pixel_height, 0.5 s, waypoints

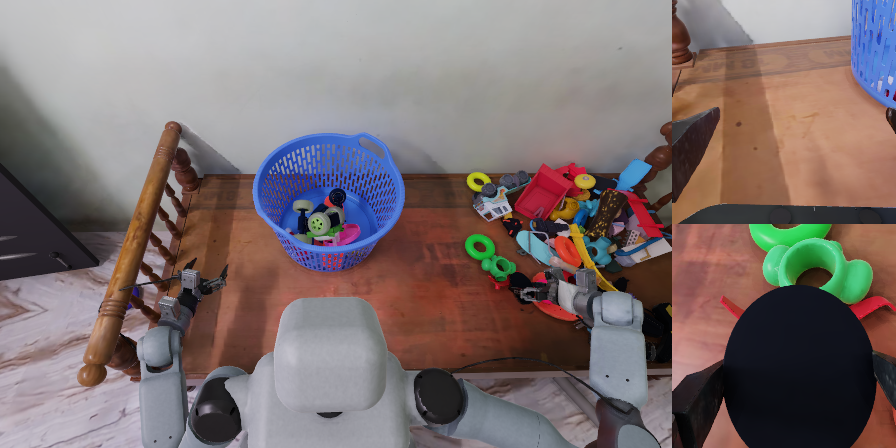R 623 1065 469, -31 78 55, 94 18 28, 86. L -356 1002 514, 19 27 95, 98 0 -19, 101. Camera 1152, 2 84 55, 100 -3 0

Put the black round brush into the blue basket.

R493253213522439478459
